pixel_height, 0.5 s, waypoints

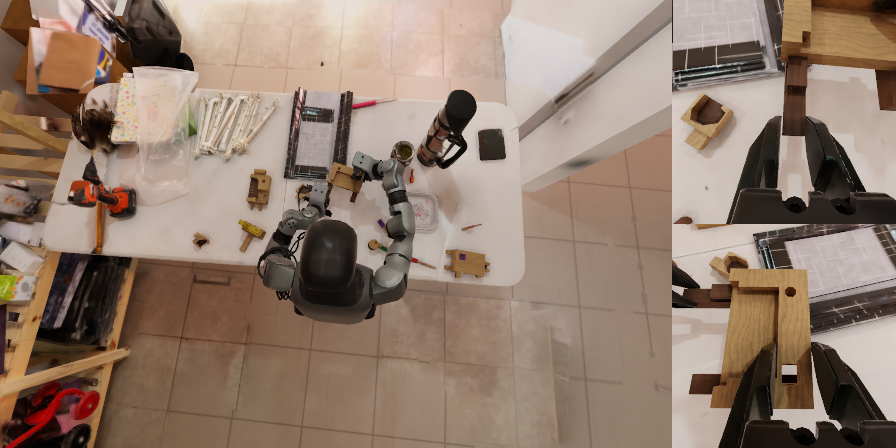R 60 935 395, -66 71 25, 34 -1 94, 28. L -47 965 307, 28 71 65, 94 -7 -33, 18. Camera 1044, -1 98 21, 100 1 0

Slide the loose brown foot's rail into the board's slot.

R355172109500500500486 L326195080500500501496
